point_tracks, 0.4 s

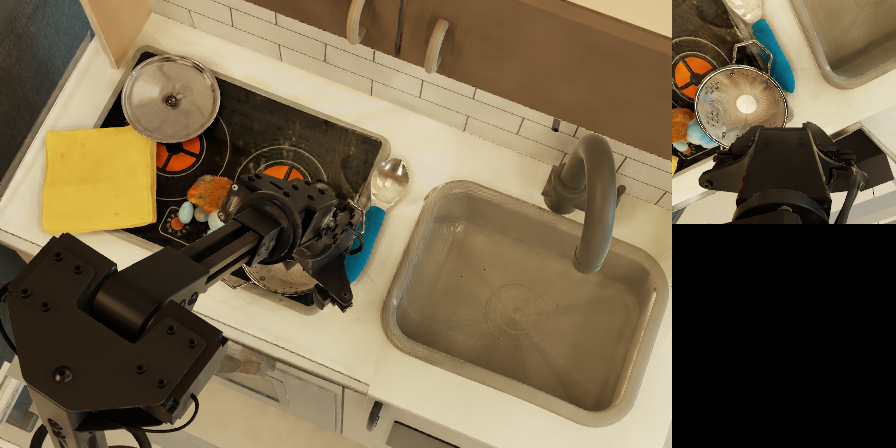R -21 45 886, 1 35 94, 63 72 -27, 35. Camera 989, 0 -32 -95
0: (307.4, 228.1, 0.774)
1: (292.4, 252.3, 0.894)
2: (332.0, 298.8, 0.879)

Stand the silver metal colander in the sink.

0: (318.3, 233.1, 0.779)
1: (301.9, 254.1, 0.899)
2: (338.6, 300.7, 0.885)
